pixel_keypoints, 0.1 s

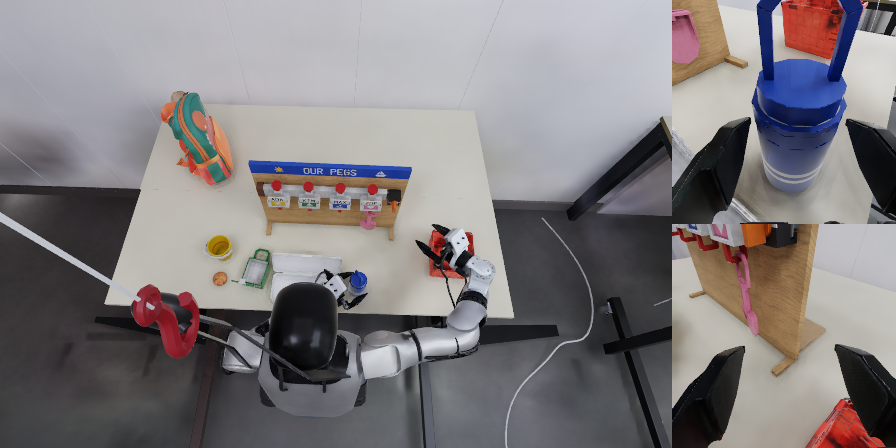R 251 29 1010, -67 -54 51, 72 -62 31, 62. L 60 173 1051, 83 -31 46, 51 76 -40, 66. Camera 1069, 1 -46 -89

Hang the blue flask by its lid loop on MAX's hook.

R628554500580531499601501501 L486615501528606503514573499
